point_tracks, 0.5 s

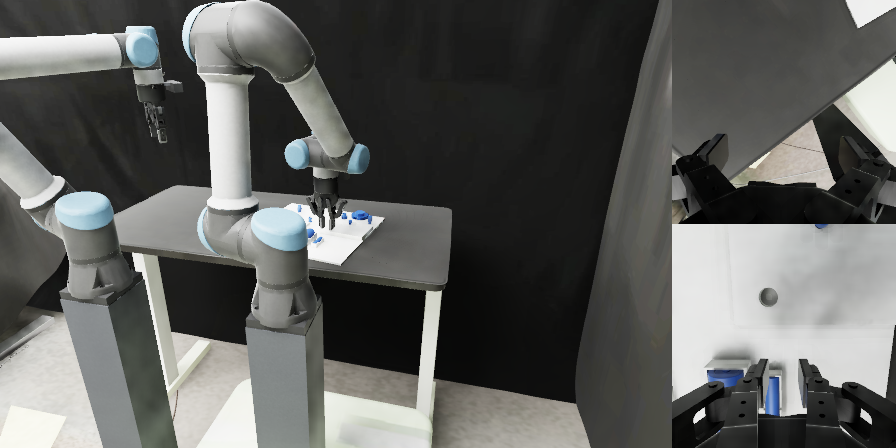R -28 -3 1369, 1 92 39, 90 16 -40, 24. L -529 -258 1304, 0 91 41, 56 34 -75, 85. Camera 585, -1 -92 -38
0: (326.3, 186.5, 1.323)
1: (320.7, 221.9, 1.378)
2: (333.3, 224.1, 1.361)
10: (152.2, 96.1, 1.255)
11: (163.6, 141.0, 1.265)
12: (154.6, 134.3, 1.344)

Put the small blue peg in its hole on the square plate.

0: (334.8, 182.2, 1.350)
1: (329.0, 217.2, 1.405)
2: (341.4, 219.2, 1.388)
